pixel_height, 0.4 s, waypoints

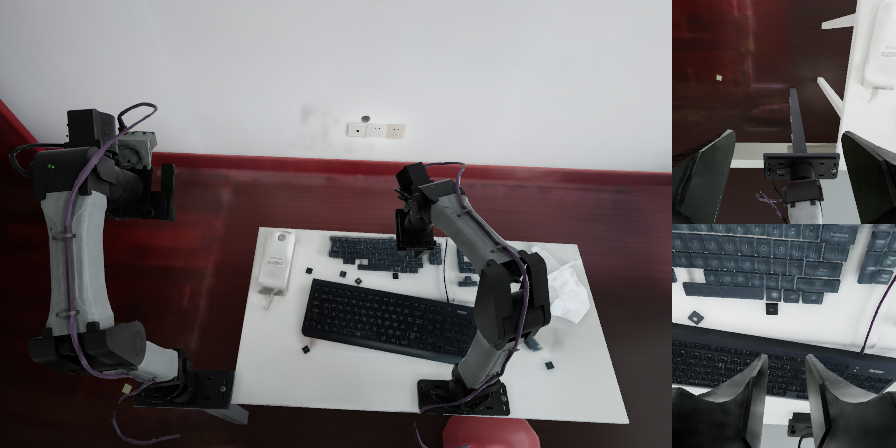R 199 878 439, -2 99 17, 100 2 2, 31. L -346 676 417, 2 89 45, 100 -1 -4, 87. Camera 988, 2 86 51, 100 -2 0

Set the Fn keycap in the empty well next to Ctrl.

R399260070491503501499
